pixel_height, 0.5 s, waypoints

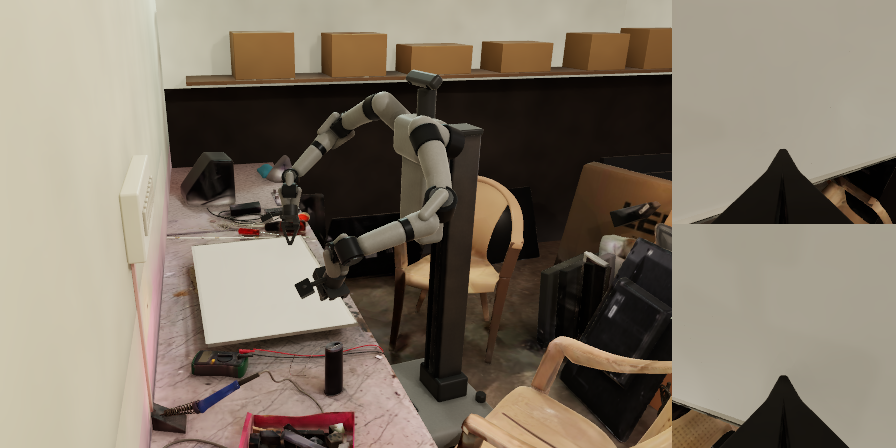R -168 806 2017, 1 86 -51, 1 51 86, 0. L -35 780 1518, -28 84 47, -45 -55 70, 0. Camera 880, 0 34 94, 100 0 0

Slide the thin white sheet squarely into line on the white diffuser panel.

R290242074 L318298091499500501500
